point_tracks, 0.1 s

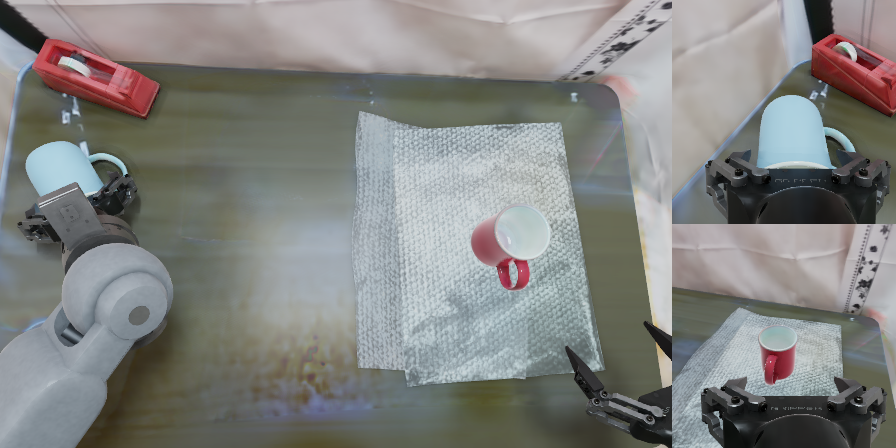R 318 129 542, -26 -64 73, 96 -25 13, 102. L -379 -52 661, -56 -41 72, 80 -47 36, 101. Camera 699, 9 -22 -97
0: (689.2, 431.6, 0.455)
1: (559.4, 348.2, 0.534)
2: (650.5, 319.5, 0.550)
10: (86.9, 221.5, 0.575)
11: (113.7, 169.7, 0.683)
12: (28.7, 207.1, 0.640)

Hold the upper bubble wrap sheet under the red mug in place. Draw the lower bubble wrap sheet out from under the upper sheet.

10: (85.7, 220.9, 0.573)
11: (112.8, 168.6, 0.681)
12: (27.0, 206.5, 0.637)
